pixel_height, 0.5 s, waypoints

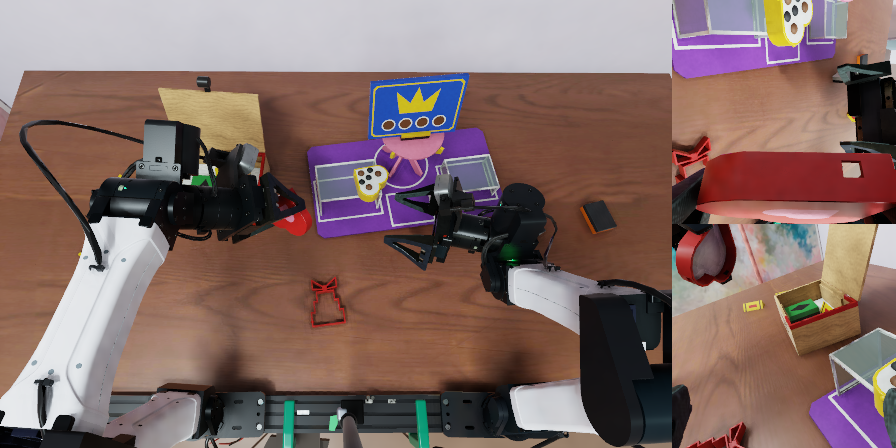R 108 619 242, -96 11 25, 28 30 91, 92. L -75 564 230, 73 64 23, 65 -76 4, 68. Camera 793, 1 94 35, 100 -1 0

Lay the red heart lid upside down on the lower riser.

R395232233481477512501 L294214227529522509459
